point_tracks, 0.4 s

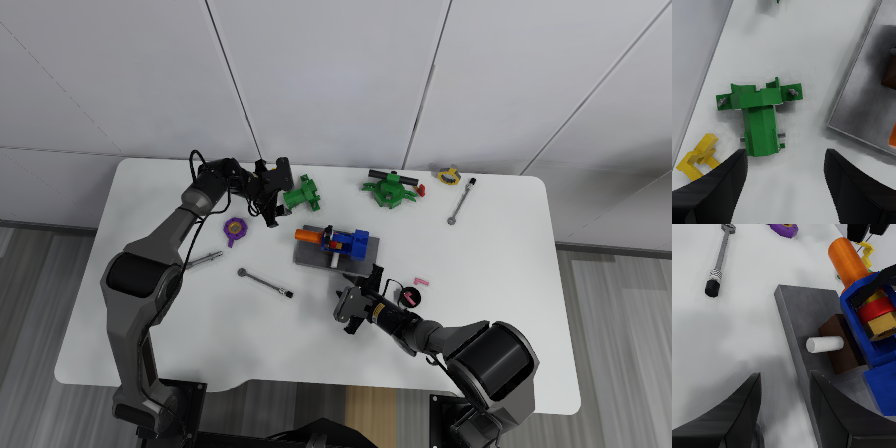R 21 146 919, -56 -29 78, 41 -91 -5, 37. L -129 -60 957, 43 17 89, 22 93 -28, 63. Camera 958, -1 -38 -92
0: (377.6, 309.4, 0.825)
1: (340.2, 296.7, 0.920)
2: (350.1, 274.8, 0.917)
10: (253.7, 187.5, 0.850)
11: (286.8, 215.3, 0.945)
12: (280.6, 184.4, 0.969)

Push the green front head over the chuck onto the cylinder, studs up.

0: (377.5, 309.5, 0.825)
1: (340.0, 296.9, 0.920)
2: (350.0, 274.8, 0.917)
10: (254.0, 179.2, 0.890)
11: (291.2, 204.8, 0.977)
12: (281.6, 177.0, 1.007)
